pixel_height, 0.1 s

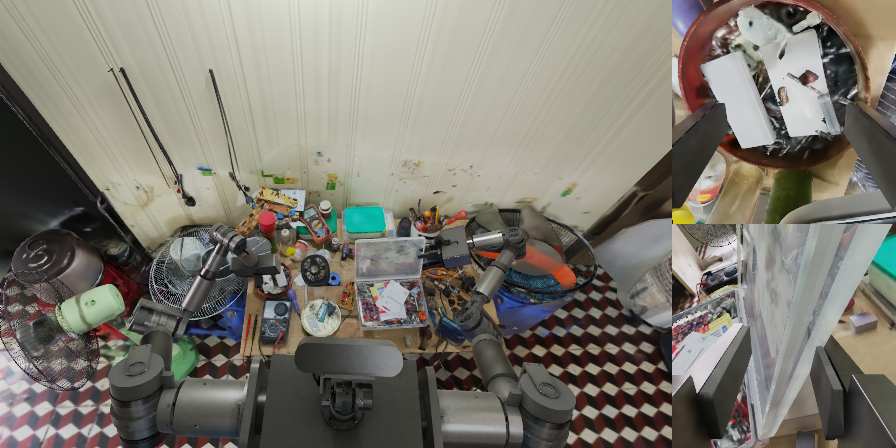R 330 1106 616, -89 45 2, 17 31 94, 25. L -227 1226 577, 12 98 13, -99 13 -4, 56. Camera 1330, 2 83 55, 100 -3 0

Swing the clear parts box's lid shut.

R423256228511492502499 L265276104500500500499
